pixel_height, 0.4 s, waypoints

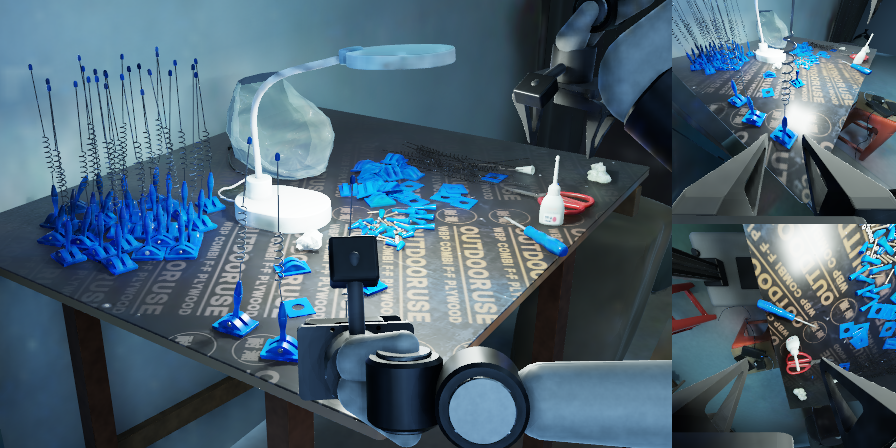R 312 340 1068, -2 100 3, -72 -4 69, 89. L 10 417 674, -5 35 94, 100 -1 6, 41. Camera 486, 0 40 92, 100 1 0

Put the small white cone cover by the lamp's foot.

R562138130497543523500 L349339070500500500501
